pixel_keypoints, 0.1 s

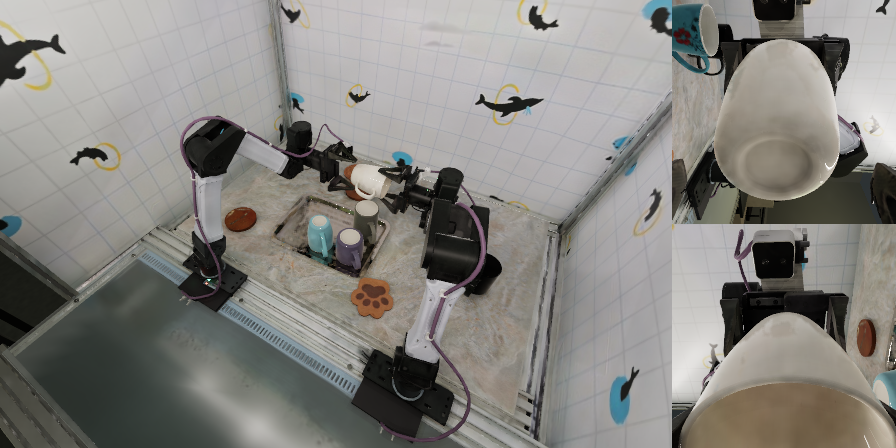R 126 -114 844, -87 -37 34, -1 69 72, 81. L 45 -143 866, 84 40 -36, 1 -67 -74, 96. Camera 783, 0 -67 -74

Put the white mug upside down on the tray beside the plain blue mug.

R586461500547421508543456493 L491409488528403491526452491
